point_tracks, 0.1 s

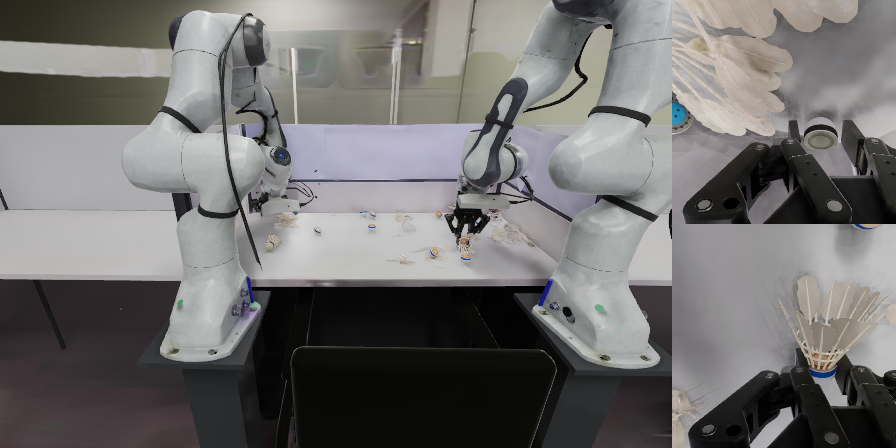R 406 54 1061, 1 92 39, -100 -1 5, 26. L -271 -46 1314, -28 49 83, -90 16 -40, 40. Camera 483, 0 -92 -39
0: (468.7, 205.4, 1.014)
1: (470.5, 240.9, 1.060)
2: (455.9, 240.7, 1.062)
10: (271.2, 195.4, 1.214)
11: (260.1, 213.4, 1.302)
12: (274.9, 211.2, 1.325)

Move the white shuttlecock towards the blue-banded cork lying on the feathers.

0: (468.7, 205.4, 1.014)
1: (467.3, 240.8, 1.060)
2: (459.1, 240.7, 1.061)
10: (271.2, 195.4, 1.214)
11: (260.6, 213.3, 1.302)
12: (274.5, 211.3, 1.325)
